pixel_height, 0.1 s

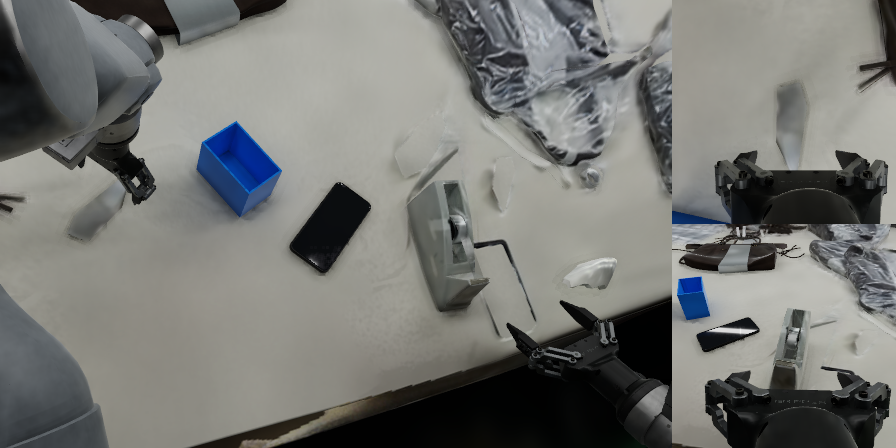R 528 689 228, -31 58 76, 92 -3 39, 102. L -89 822 403, -4 100 2, -87 -5 49, 93. Camera 865, 28 87 41, 95 -31 0

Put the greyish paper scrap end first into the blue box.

L109189037500501500471
